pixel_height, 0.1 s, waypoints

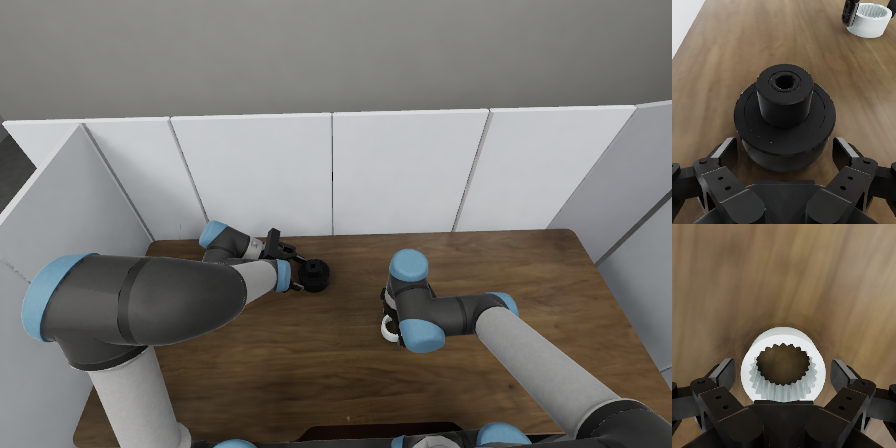R 144 890 412, 0 100 0, 31 0 -95, 85. L -110 886 574, 77 64 -3, -3 0 -100, 85. Camera 912, -1 75 66, 100 1 0

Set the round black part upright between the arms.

R394327022500499500500 L304275025501500501500
